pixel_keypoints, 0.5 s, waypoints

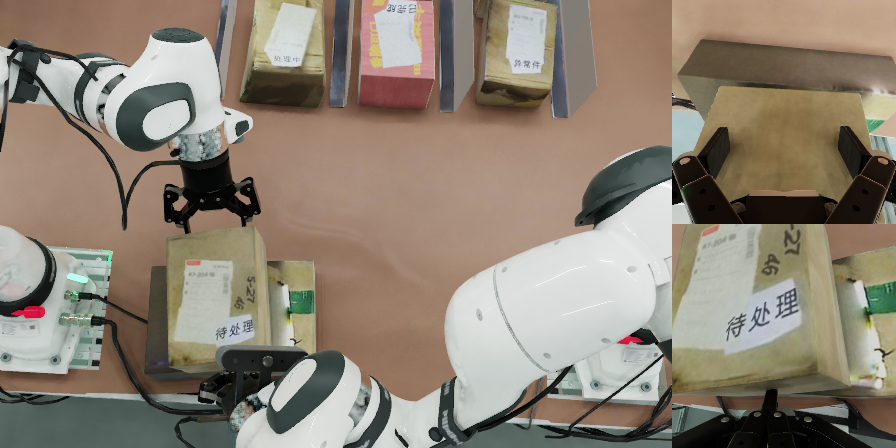R -163 232 959, -38 -15 91, 91 10 39, 0. L -200 21 1040, 1 78 63, 99 -9 9, 89. Camera 1160, 1 -31 -95

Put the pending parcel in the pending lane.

R400720500379669500392670500 L361431479401523475334525475
